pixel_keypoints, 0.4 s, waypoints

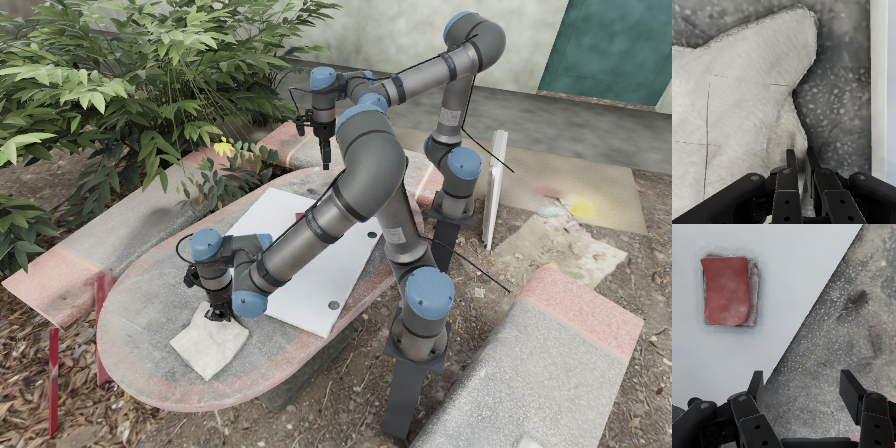R -38 -213 1375, 0 73 68, -12 -67 73, 61. L -307 269 1136, 0 74 67, 51 -58 64, 10. Camera 982, 0 -74 -67

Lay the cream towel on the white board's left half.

R489363500490420497488398503 L388551452400592453395599458
